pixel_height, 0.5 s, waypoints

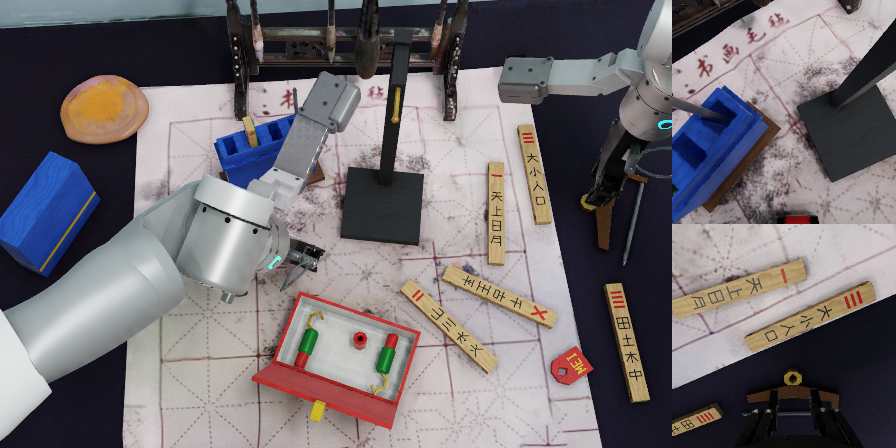R 295 762 395, 0 100 -1, 34 1 94, 28. L -47 787 329, 16 93 34, 90 0 -43, 23. Camera 808, 0 91 41, 100 0 0

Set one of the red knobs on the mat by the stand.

R599184047500500500501 L296251014500500500513
